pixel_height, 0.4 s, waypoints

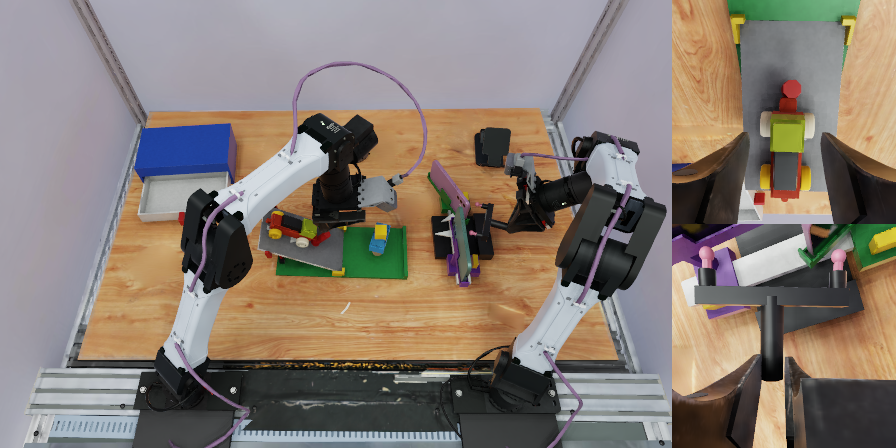R 351 846 515, -71 70 10, 32 19 93, 16. L -36 815 519, 11 99 1, -4 1 -100, 49. Camera 958, -2 85 52, 100 2 0

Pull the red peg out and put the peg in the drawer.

R511225111500500500484 L326218143498500500501
